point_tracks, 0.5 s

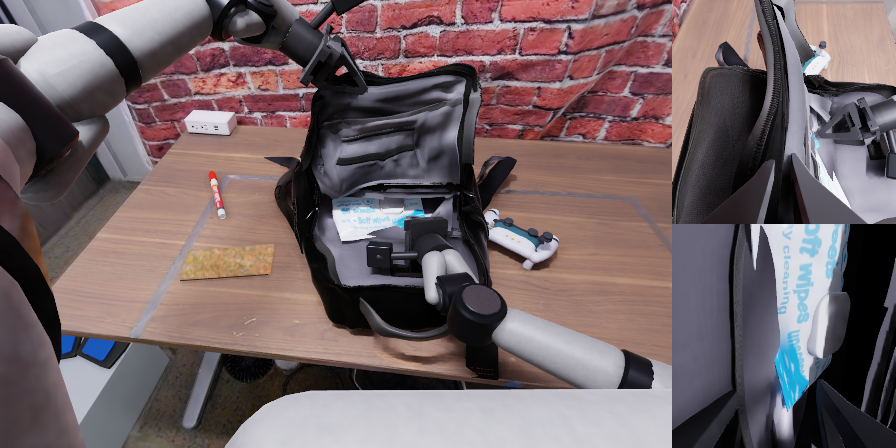R 149 11 656, -13 -35 93, -7 -93 -36, 43. L 39 -225 541, 81 42 40, -4 73 -68, 10. Base. Camera 548, 0 -70 -71
0: (436.2, 256.2, 0.545)
1: (411.0, 244.1, 0.668)
2: (411.2, 214.4, 0.645)
10: (296.6, 38.6, 0.493)
11: (360.0, 90.2, 0.531)
12: (359.9, 82.0, 0.551)
base: (0.000, 0.000, 0.000)

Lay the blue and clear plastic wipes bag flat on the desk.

0: (430.8, 246.0, 0.564)
1: (407.4, 234.5, 0.687)
2: (407.6, 205.3, 0.662)
10: (296.6, 38.5, 0.493)
11: (360.0, 89.9, 0.532)
12: (359.9, 82.3, 0.551)
